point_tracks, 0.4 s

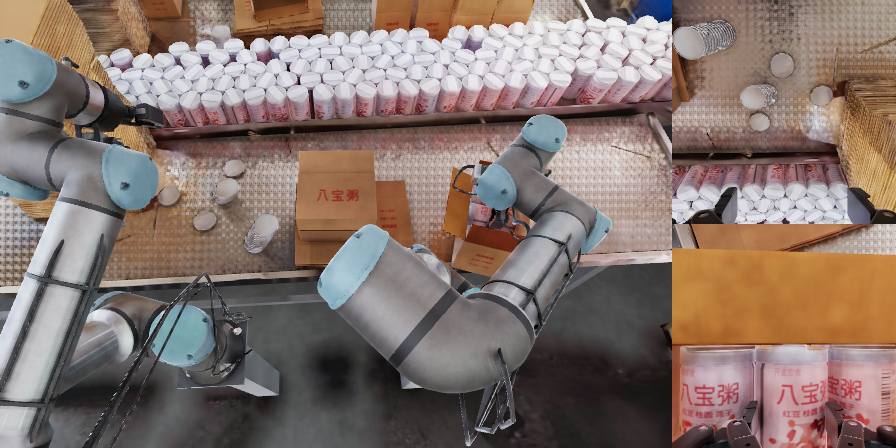R 395 -21 997, 3 48 88, 28 -85 45, 58. L -400 -197 788, -2 -3 100, -100 5 -2, 88. Camera 1020, -2 -47 -88
0: (508.7, 189.2, 0.892)
1: (490.5, 228.7, 0.979)
2: (493.6, 202.9, 1.015)
10: (101.5, 110.1, 0.669)
11: (109.0, 126.8, 0.788)
12: (163.1, 124.3, 0.789)

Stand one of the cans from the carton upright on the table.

0: (509.6, 187.8, 0.887)
1: (492.1, 220.7, 0.984)
2: (493.6, 208.1, 1.001)
